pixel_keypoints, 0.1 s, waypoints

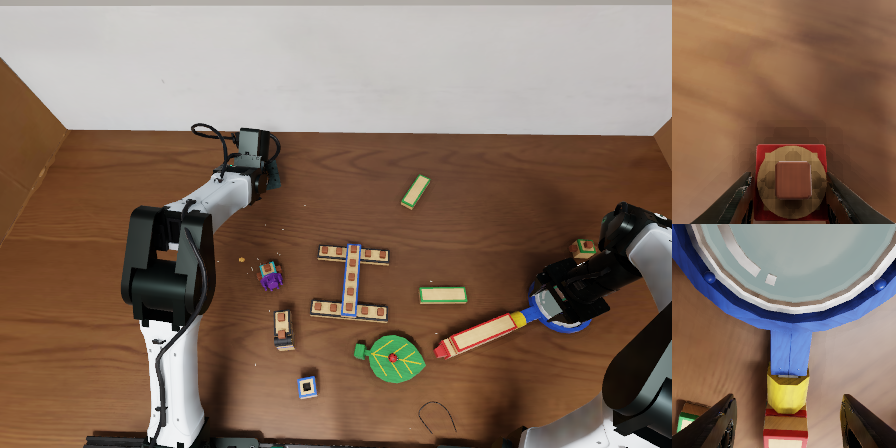R 393 154 689, -20 54 82, 36 82 -45, 48. L -191 -120 895, -15 -19 97, 97 -20 11, 31. Camera 754, -2 -49 -87

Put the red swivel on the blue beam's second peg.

R755582500694595502718648499 L430446421439435429430436433
